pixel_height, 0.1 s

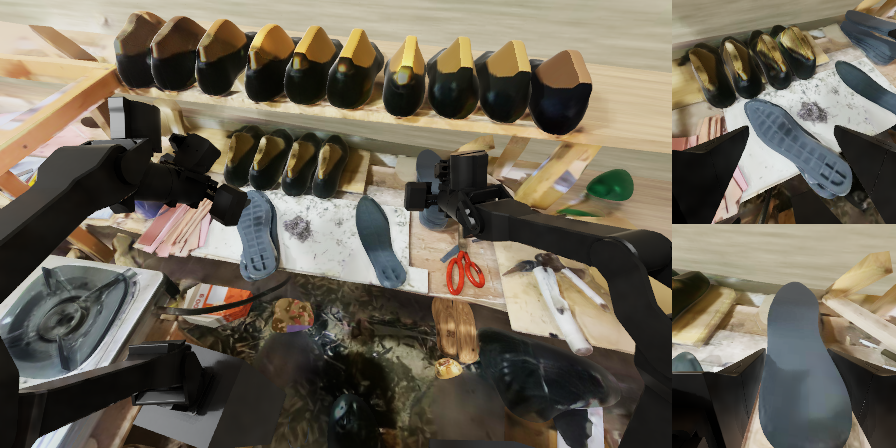R 240 502 471, 3 58 82, 100 0 -3, 56. L -213 407 381, 37 74 56, 84 0 -54, 86. Camera 591, -1 80 60, 100 1 0

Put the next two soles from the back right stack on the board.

R438191090501500501489 L229193184500500500499
